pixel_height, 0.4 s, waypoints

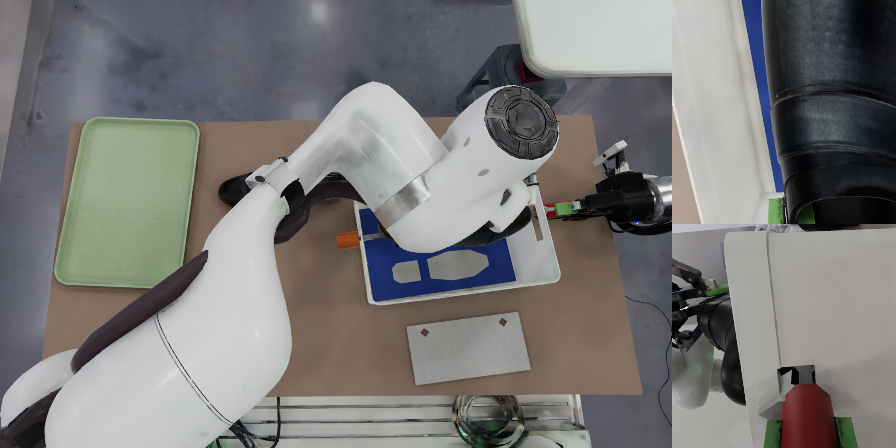R 426 748 204, -99 -1 -11, -1 100 0, 29. L 153 653 204, -3 99 12, 8 12 -99, 4. Camera 847, 0 97 23, 100 0 0

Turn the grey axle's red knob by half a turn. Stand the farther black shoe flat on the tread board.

R558211099500500500471 L426196191500500500496
